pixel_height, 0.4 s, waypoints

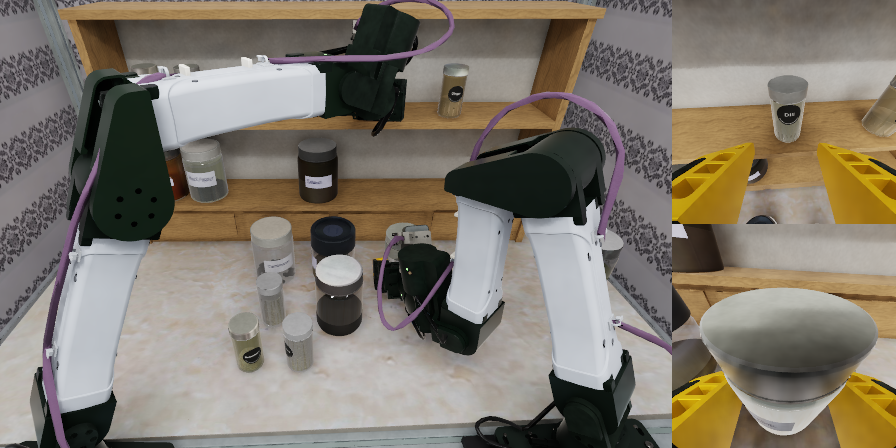R 130 485 579, -5 24 97, 100 -5 6, 70. L 54 196 667, 5 28 96, 100 2 -6, 61. Camera 530, 0 57 82, 100 0 0

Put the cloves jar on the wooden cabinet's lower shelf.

R407249077502501503459 L369099331499500500501
